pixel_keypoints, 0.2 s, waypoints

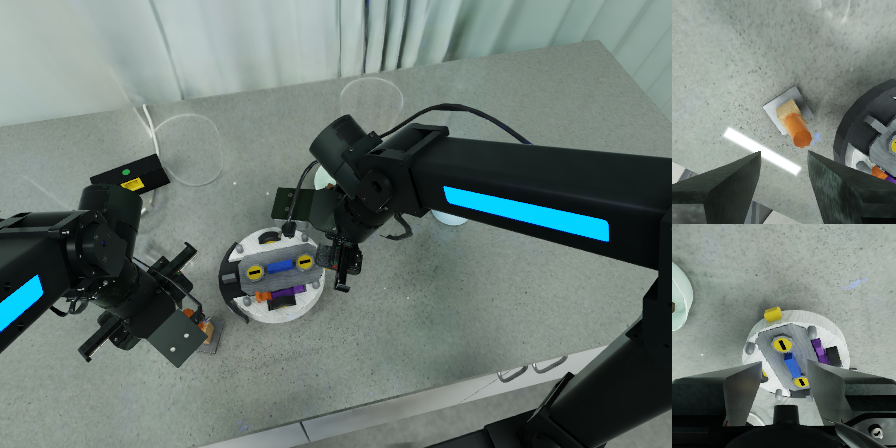R -8 32 623, -34 38 86, -14 88 -45, 39. L -236 125 594, 5 44 89, 65 -69 31, 36. Camera 713, 1 -52 -85

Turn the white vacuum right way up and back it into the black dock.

R471476529455514521458571513 L264613462326606478308665478
